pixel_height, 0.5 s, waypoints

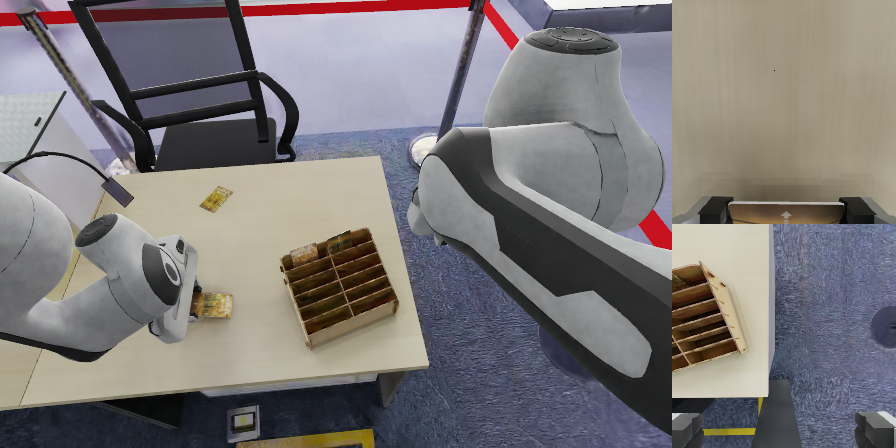R 194 428 293, 2 100 0, 100 -2 9, 78. L -315 704 311, 19 98 1, -9 1 100, 53. Camera 739, -1 81 59, 100 1 0

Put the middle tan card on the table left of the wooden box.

L194305018500500498498
